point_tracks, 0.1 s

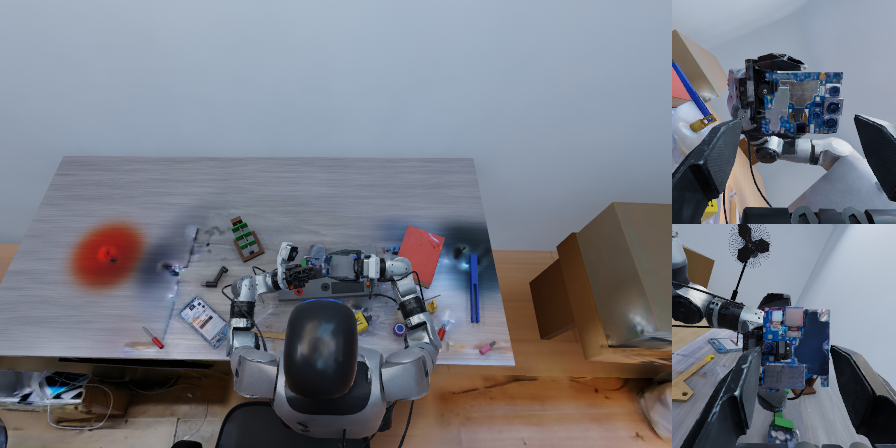R -11 103 923, -99 -6 -16, 4 -100 8, 49. L -34 116 929, 91 -25 -33, -36 -10 -93, 82. Camera 1049, -2 -50 -87
0: (378.7, 267.4, 0.941)
1: (331.0, 279.6, 0.920)
2: (332.2, 251.6, 0.925)
10: (280.6, 280.2, 0.968)
11: (313.8, 271.0, 0.881)
12: (330.0, 270.2, 0.976)

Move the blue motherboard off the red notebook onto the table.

0: (378.8, 267.4, 0.941)
1: (331.4, 270.9, 0.922)
2: (331.9, 260.3, 0.924)
10: (283.1, 280.0, 0.965)
11: (316.5, 270.8, 0.878)
12: (332.8, 270.1, 0.972)
